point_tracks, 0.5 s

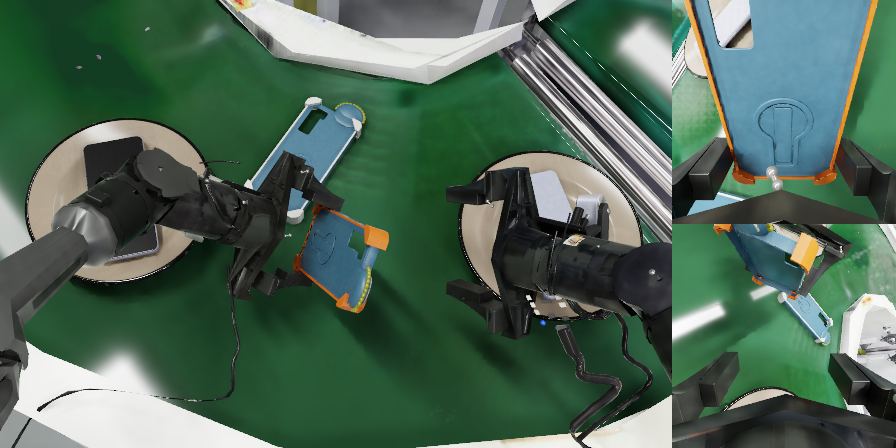R 126 19 750, -61 -14 78, -4 -98 -20, 83. L -24 19 829, 70 21 68, -35 93 7, 79. Camera 871, 3 -41 -91
0: (560.4, 263.7, 0.657)
1: (460.9, 291.5, 0.761)
2: (460.0, 192.5, 0.740)
10: (229.0, 218.0, 0.747)
11: (299.7, 281.9, 0.833)
12: (330.3, 199.4, 0.825)

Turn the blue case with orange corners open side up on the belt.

0: (513.9, 240.1, 0.665)
1: (398.8, 275.6, 0.745)
2: (410.5, 173.4, 0.739)
10: (214.1, 213.6, 0.750)
11: (313.8, 263.0, 0.810)
12: (323.6, 183.7, 0.805)
